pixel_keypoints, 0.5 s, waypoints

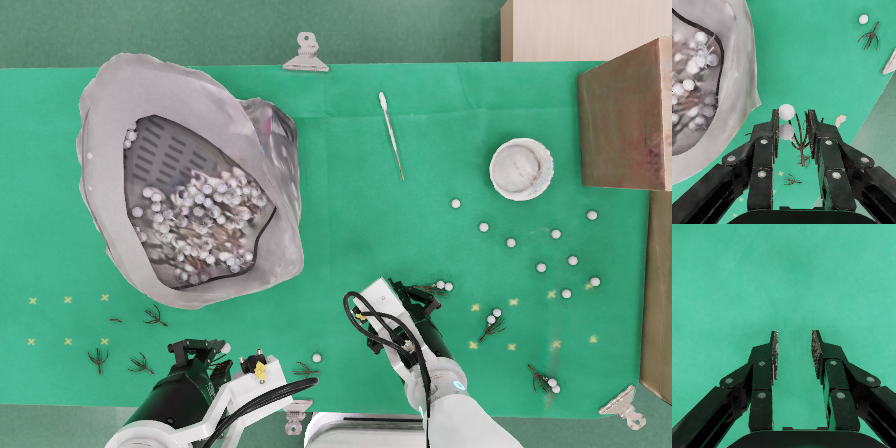R 80 108 839, -16 -35 92, 78 -61 -10, 27. L -148 168 668, 3 -12 99, 32 94 11, 23. Camera 889, -6 10 -99

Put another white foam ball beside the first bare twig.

R651541484610488478643471478 L356761500387709499382685502
